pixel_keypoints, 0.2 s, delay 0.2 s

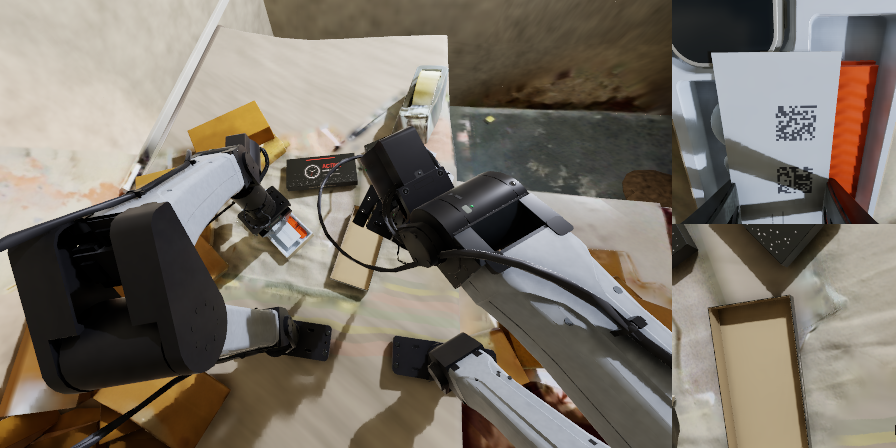R 109 -3 427, 7 -3 100, 89 44 -5, 98. L -147 -1 587, 11 36 93, 71 -68 18, 41. Camera 565, -8 -36 -93

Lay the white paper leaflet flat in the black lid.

R628512443552481433610534482 L417455445447477457431499461
